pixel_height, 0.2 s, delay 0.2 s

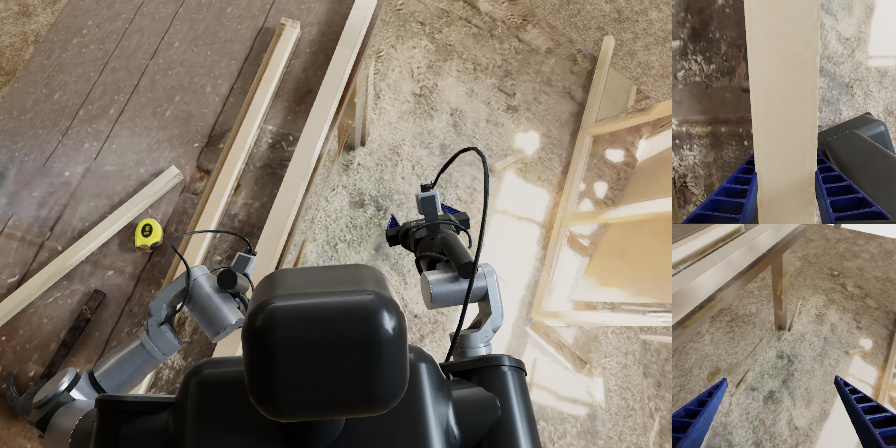R 156 1144 510, -17 56 81, 98 -2 22, 103. L -213 1224 312, 7 97 23, 95 0 -31, 45. Camera 1260, -1 92 39, 100 1 0

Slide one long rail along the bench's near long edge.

L246311035502500499455
